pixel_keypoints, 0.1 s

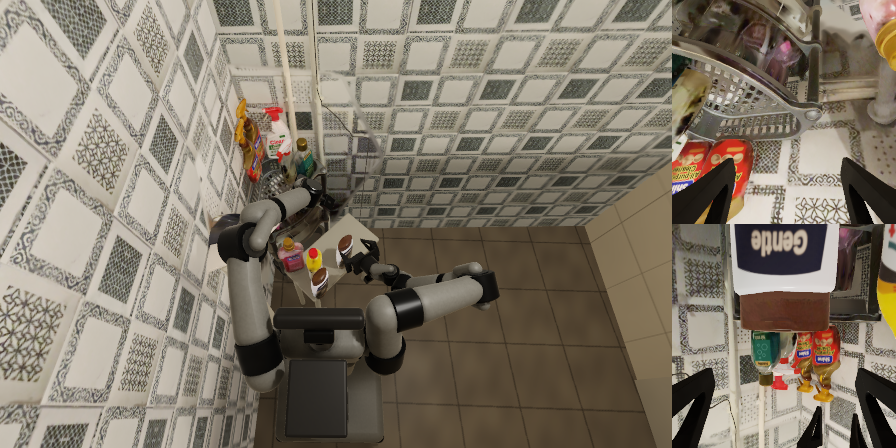R 58 86 1259, -52 -51 68, -83 49 -27, 89. L -136 -85 1192, -34 22 91, -31 89 -33, 64. Camera 1229, 0 -47 -88

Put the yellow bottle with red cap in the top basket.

R536565500529523501503548499 L473456502457489498468454503
